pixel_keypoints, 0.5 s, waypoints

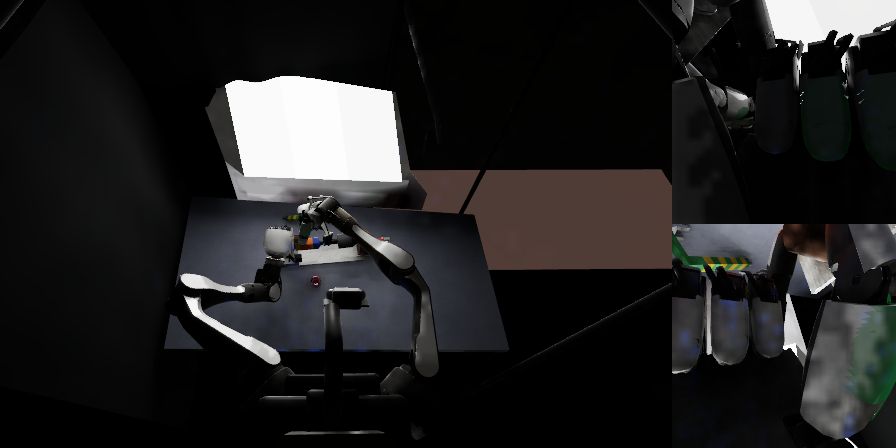R -122 50 1336, -61 73 30, 10 45 -89, 27, tips 29 100 70, 32 47 74, 19 75 5, 35 73 -7, 50 72 -24. L -173 55 1333, 55 -17 82, -7 -99 -15, 24, tips 39 -103 65, 38 -53 68, 19 -76 8, 34 -74 -5, 46 -74 -24. Camera 1294, 1 -54 -84

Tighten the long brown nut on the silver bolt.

R494478505477510521477526493t499513502i499489503r500500500 L425536470447515479445542481t500495501i501506501l500500500
